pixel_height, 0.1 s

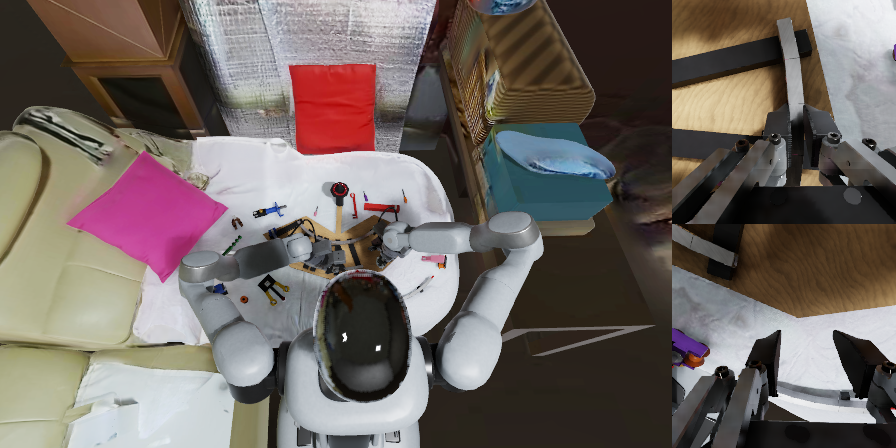R 187 1291 511, -1 100 6, 80 -3 59, 43. L 26 1339 508, 57 82 3, 6 -1 -100, 13. Camera 1396, 0 88 47, 100 1 0

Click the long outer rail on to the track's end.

R388269101499480501501 L344269058500500500487
